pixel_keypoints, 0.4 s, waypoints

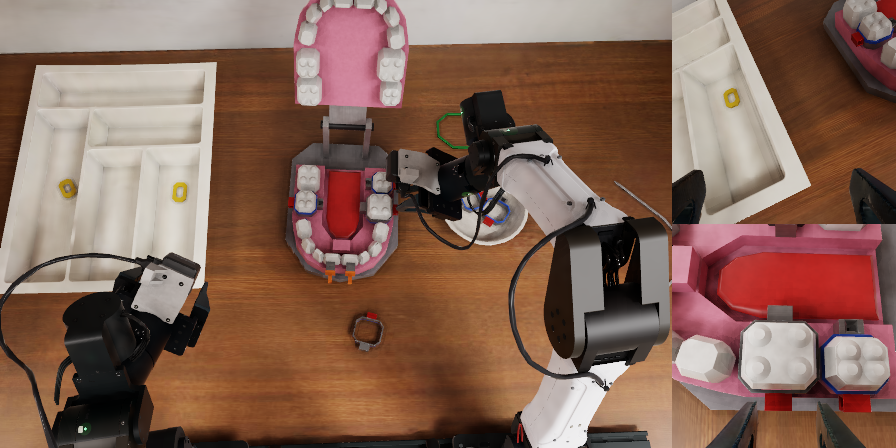R 110 -40 896, -63 23 74, 4 -95 32, 29. L -217 76 756, 14 -54 83, 91 40 11, 73. Camera 906, 1 -36 -93

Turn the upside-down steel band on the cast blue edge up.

R623441528566498522566453526 L304678500376604500308562500
